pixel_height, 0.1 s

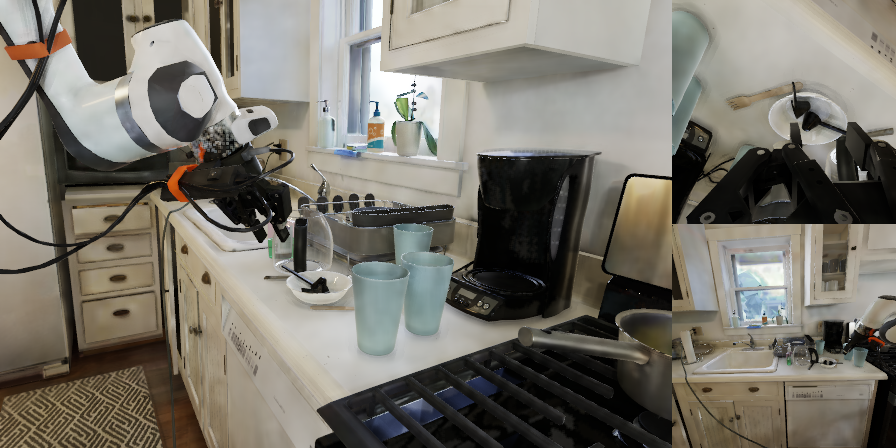R -104 176 702, 36 86 36, -87 18 46, 43. Camera 337, 1 21 98, 100 -3 0

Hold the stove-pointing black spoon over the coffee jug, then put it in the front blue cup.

R277234161501501498499
